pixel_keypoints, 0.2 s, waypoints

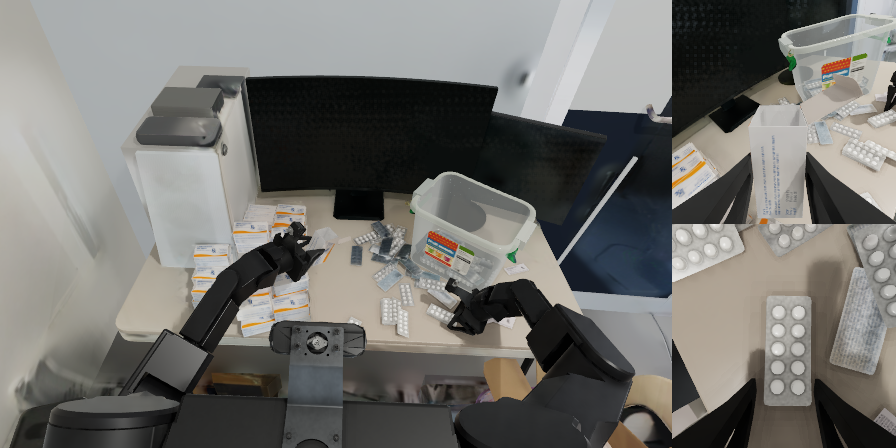R 313 253 1095, -43 45 78, 52 -58 63, 45. L -51 53 985, 70 -26 67, 64 65 -41, 39. Camera 945, 1 -73 -69

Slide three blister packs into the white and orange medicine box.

R649623500614654503621632498 L443559503490548505477523498
